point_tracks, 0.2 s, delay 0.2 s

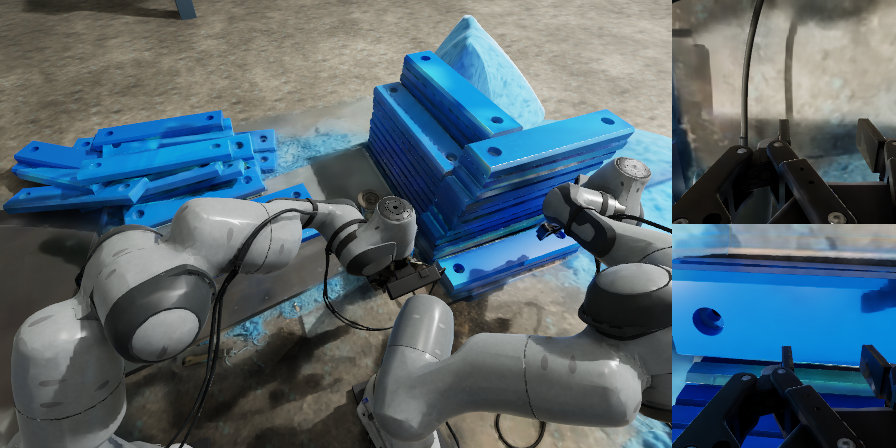R 647 29 1017, 3 44 90, -93 34 -13, 52. L 155 168 922, 12 59 80, -92 36 -13, 51. Camera 944, 0 -62 -78
0: (571.6, 215.1, 0.910)
1: (558.1, 229.5, 1.022)
2: (537.9, 237.6, 1.012)
10: (393.1, 263.5, 0.826)
11: (380.5, 289.8, 0.918)
12: (403.7, 279.9, 0.927)

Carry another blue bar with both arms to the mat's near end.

0: (586.1, 212.2, 0.936)
1: (571.3, 226.9, 1.048)
2: (552.0, 234.7, 1.038)
10: (412.3, 259.4, 0.848)
11: (397.9, 285.5, 0.939)
12: (420.6, 275.8, 0.949)
